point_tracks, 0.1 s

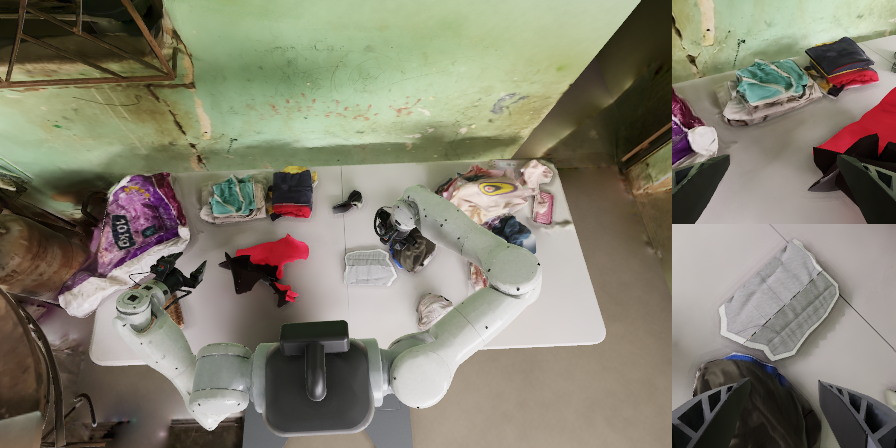R 179 48 1221, -12 42 90, -72 -66 22, 50. L -453 114 1174, 28 -46 84, 94 33 -13, 80. Camera 1321, -1 -37 -93
0: (400.8, 223.3, 1.113)
1: (398.8, 245.9, 1.213)
2: (382.9, 231.6, 1.228)
10: (166.5, 283.1, 1.073)
11: (205.9, 265.7, 1.168)
12: (177.8, 254.9, 1.181)

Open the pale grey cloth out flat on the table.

0: (400.0, 222.4, 1.110)
1: (397.4, 245.6, 1.210)
2: (382.2, 230.5, 1.226)
